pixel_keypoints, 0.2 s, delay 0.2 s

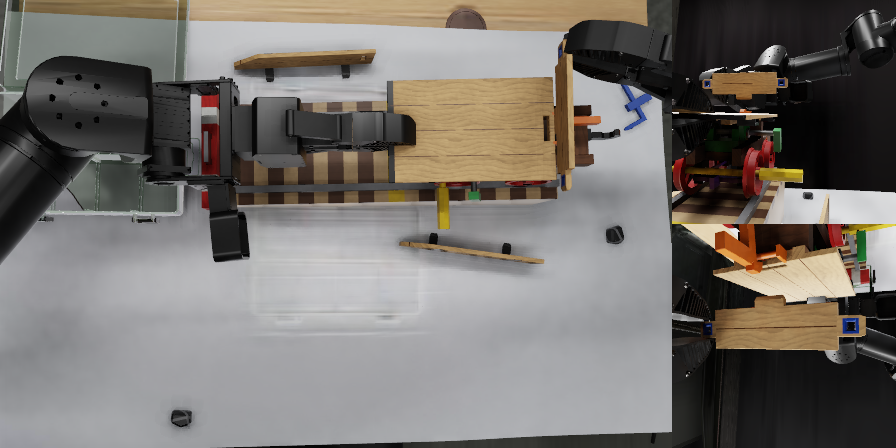R 217 -160 525, -96 -27 8, -6 -8 -100, 13. L 64 -89 572, 100 -2 -3, 3 5 100, 4. Camera 699, 9 -7 -99

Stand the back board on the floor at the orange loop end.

R861286521731246503738235529 L443367500564367496566361504
